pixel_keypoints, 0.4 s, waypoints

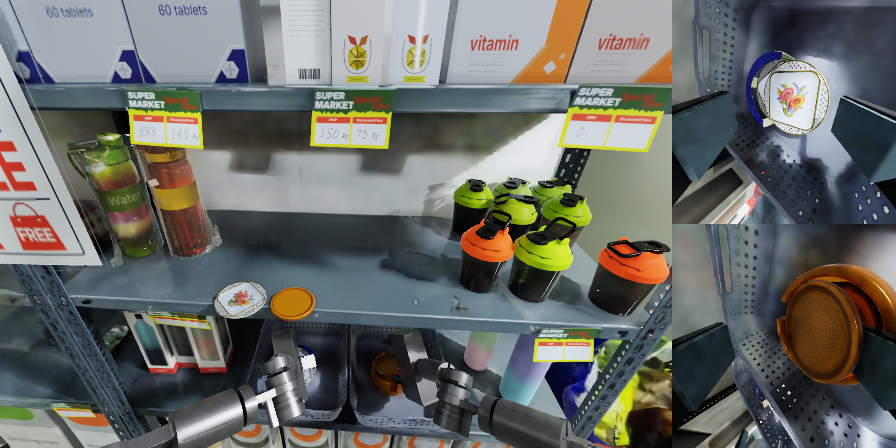R 153 360 850, -25 28 93, 25 94 -22, 82. L -103 365 817, 1 41 91, 25 88 -40, 73. Base. Camera 823, 0 -87 -50

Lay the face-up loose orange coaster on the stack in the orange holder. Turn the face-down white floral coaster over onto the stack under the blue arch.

R580711492551669494562734493 L451718495467741500452695491 B500500500
